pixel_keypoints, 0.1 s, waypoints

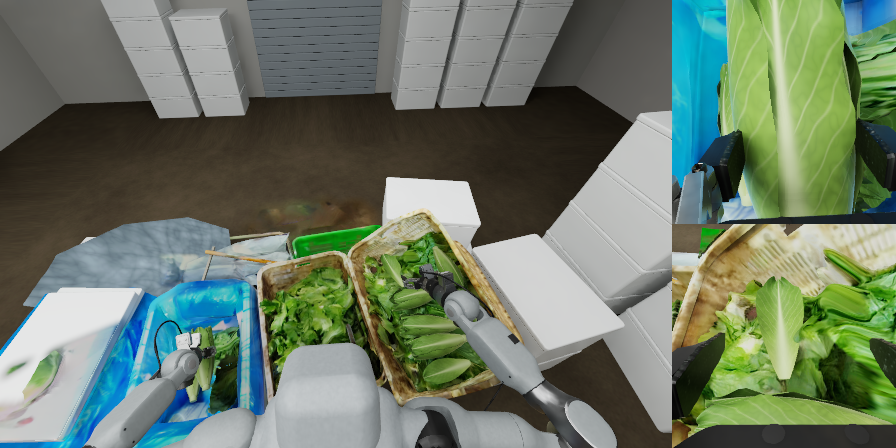R 309 197 1146, -23 -16 96, 95 -24 19, 100. L -520 504 1111, -21 31 93, 95 -16 27, 67. Camera 1616, -2 -68 -73

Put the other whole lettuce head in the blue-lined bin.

L358705527375695523355703526
